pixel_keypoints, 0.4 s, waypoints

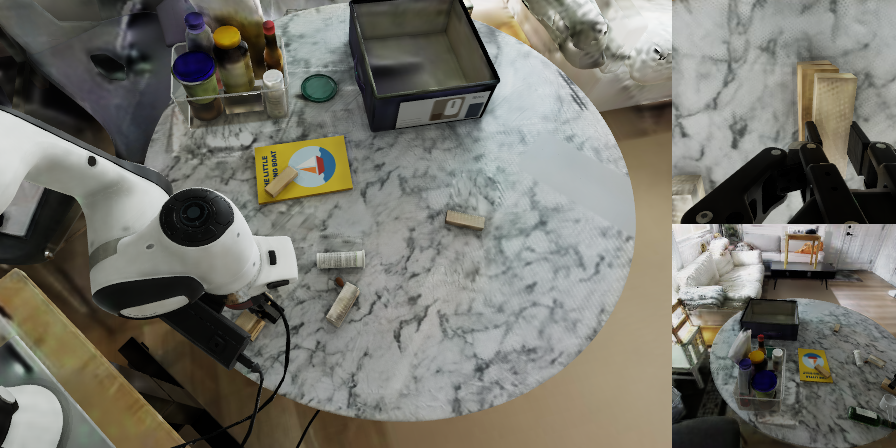R -140 143 741, -1 45 89, -83 -50 25, 24. Camera 774, 1 -46 -89

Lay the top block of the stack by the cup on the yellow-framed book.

R420521489435572494427560487
